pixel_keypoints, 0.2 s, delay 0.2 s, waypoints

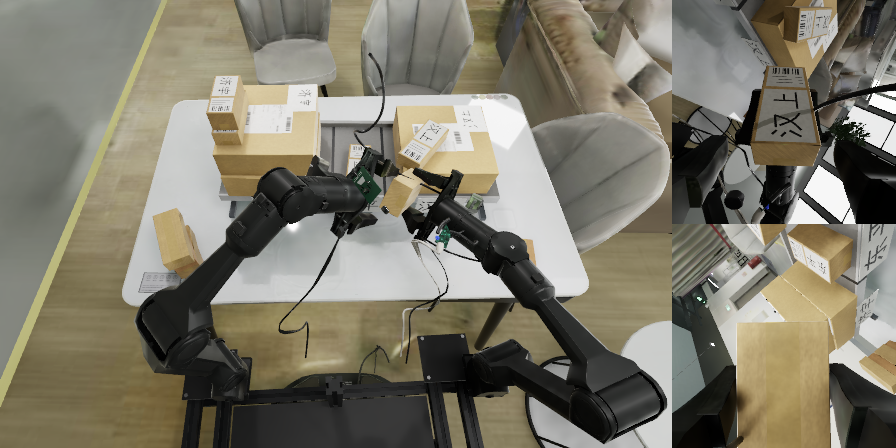R 155 -68 762, -62 -56 54, -37 82 43, 62. L 81 -51 670, 70 -4 72, 38 -82 -42, 83. Camera 954, -1 -50 -87

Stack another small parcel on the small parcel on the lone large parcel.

R622499500583428504567472497 L517457540572418536547492538
